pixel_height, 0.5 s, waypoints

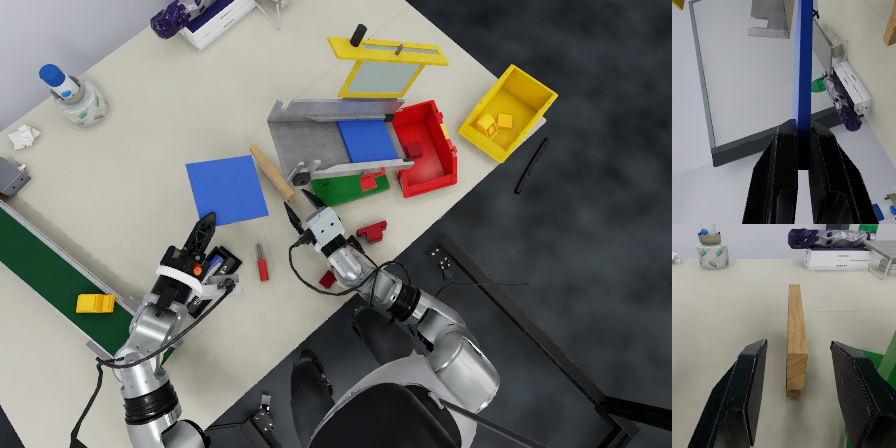R -73 738 247, -62 2 78, 78 0 62, 37. L -189 598 170, 33 16 93, -38 93 -3, 6. Camera 823, 0 96 26, 100 0 0

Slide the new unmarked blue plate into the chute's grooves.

R297200085500500500501 L209181261490497505494
